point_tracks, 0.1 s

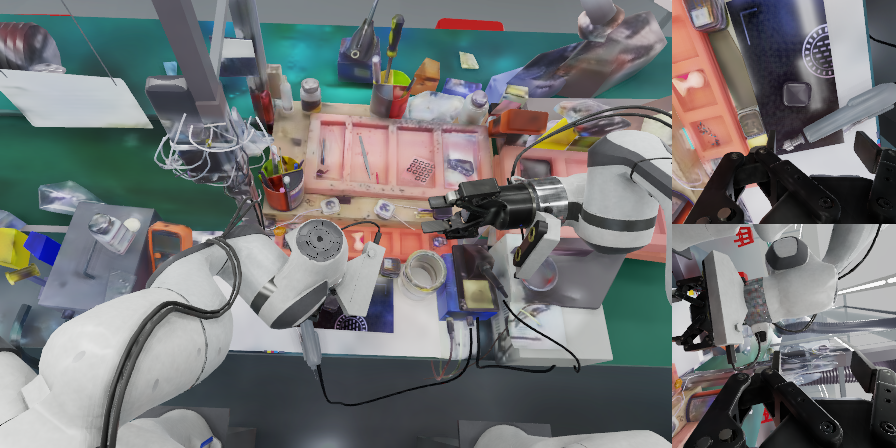R 154 -14 741, -99 11 -6, 0 -54 -84, 71. L -30 148 964, -2 37 93, -31 88 -35, 78. Camera 1075, 2 -39 -92
0: (498.6, 208.3, 0.749)
1: (424.2, 230.3, 0.779)
2: (433.5, 199.8, 0.703)
10: (321.3, 278.3, 0.853)
11: (314.5, 314.0, 0.947)
12: (329.1, 271.5, 0.982)

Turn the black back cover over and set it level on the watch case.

0: (498.7, 208.2, 0.748)
1: (424.4, 230.3, 0.778)
2: (433.5, 200.1, 0.703)
10: (320.2, 279.8, 0.852)
11: (313.5, 316.8, 0.944)
12: (328.6, 274.2, 0.981)
